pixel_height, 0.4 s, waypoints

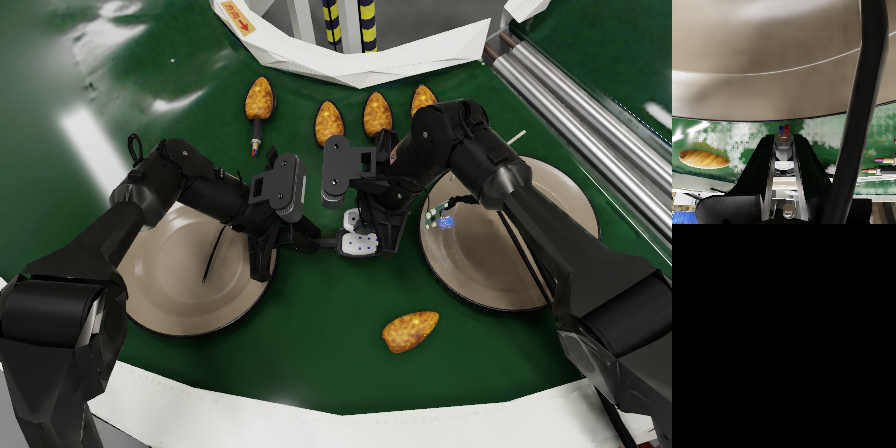R -44 788 424, -46 89 7, -6 4 -100, 32. L -111 829 409, 65 76 -4, 5 1 100, 14. Camera 856, -9 88 46, 100 10 0

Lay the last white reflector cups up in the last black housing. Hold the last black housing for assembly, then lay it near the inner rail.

R364216064499499500489 L313239026501499501486
